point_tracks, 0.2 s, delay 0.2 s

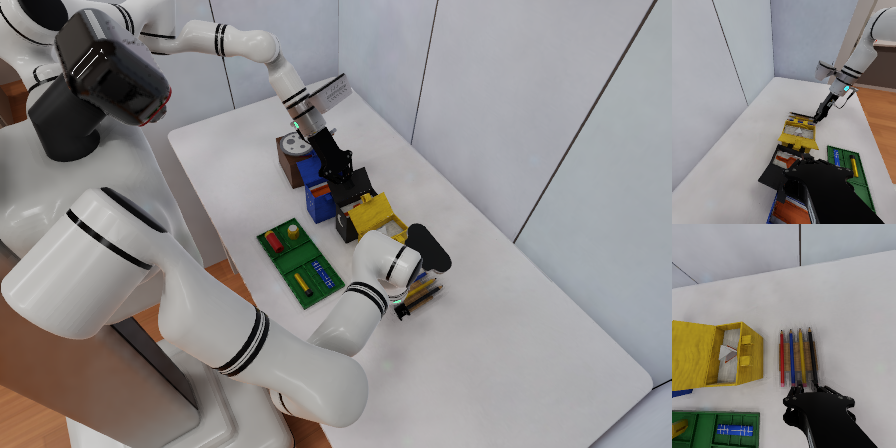R 121 170 898, 13 36 92, 52 77 -37, 21. L 28 -85 928, 51 79 32, -65 61 -46, 0. Camera 847, 0 -61 -80
0: (392.6, 292.2, 0.787)
1: (387.6, 296.1, 0.906)
2: (398.5, 312.1, 0.891)
10: (320.3, 138.4, 0.889)
11: (346.0, 187.9, 0.923)
12: (351.8, 182.8, 0.933)

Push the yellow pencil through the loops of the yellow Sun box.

0: (392.7, 292.8, 0.799)
1: (387.8, 296.5, 0.917)
2: (398.5, 312.2, 0.902)
10: (320.2, 138.4, 0.889)
11: (346.0, 187.9, 0.923)
12: (351.8, 182.8, 0.933)
